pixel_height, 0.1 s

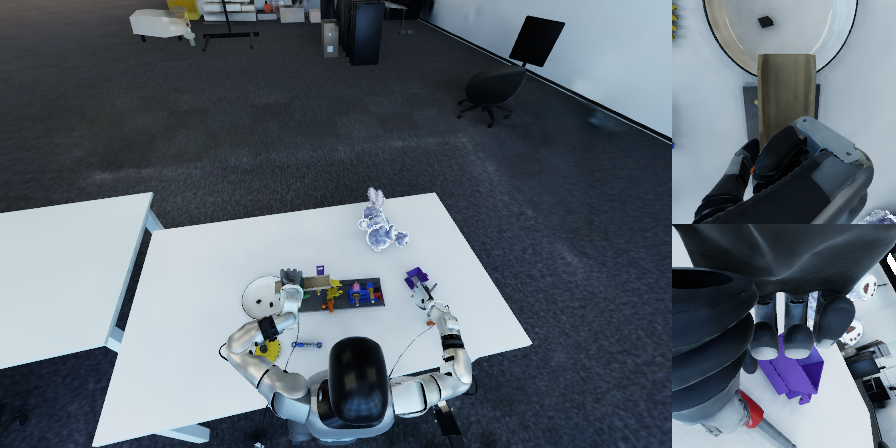R 355 983 502, 54 73 41, 73 -17 -66, 26, tips 6 -77 135, 6 -116 133, 13 -77 86, 27 -80 86, 39 -82 70. L -126 867 481, 4 98 19, -8 -18 98, 42, tips 6 66 136, 2 121 135, 10 78 86, 25 81 82, 38 84 71. Camera 1011, 1 75 66, 100 -2 0

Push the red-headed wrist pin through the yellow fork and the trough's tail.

R426296022499501500499m500500500r500500500 L295286143500500500458t500500500i500500500m500500500l500500500
